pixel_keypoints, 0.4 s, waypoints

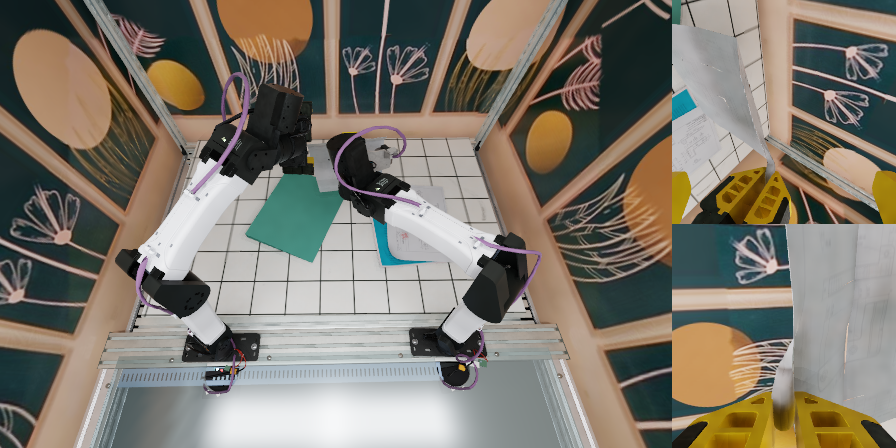R 33 -203 705, 0 -73 69, 5 69 72, 8. L -62 -196 649, 29 -38 88, 0 -92 -40, 93. Camera 845, 0 -50 -87

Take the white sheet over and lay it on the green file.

R515416483513365484513376477 L449382501472330501473408500
